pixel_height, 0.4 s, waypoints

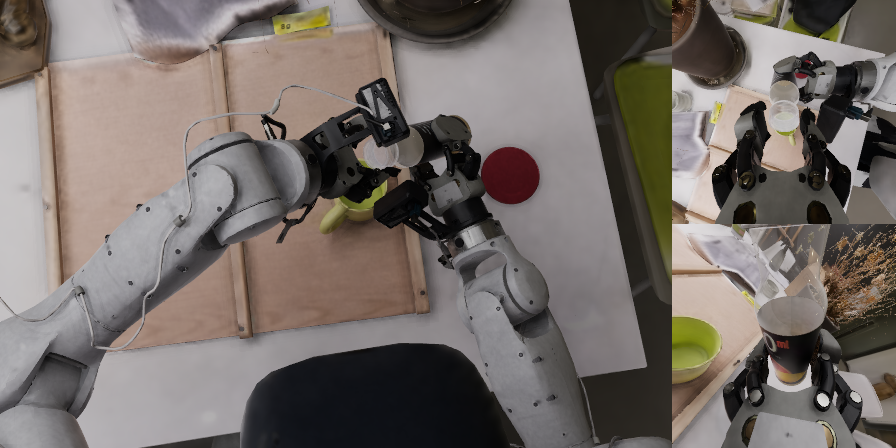R 122 1095 298, -39 7 92, 62 -72 32, 58. L 54 1013 248, 65 69 32, 43 2 -90, 44. Camera 1284, 0 99 15, 100 0 0

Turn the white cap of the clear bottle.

R428131189500501500460 L374154277455452478456
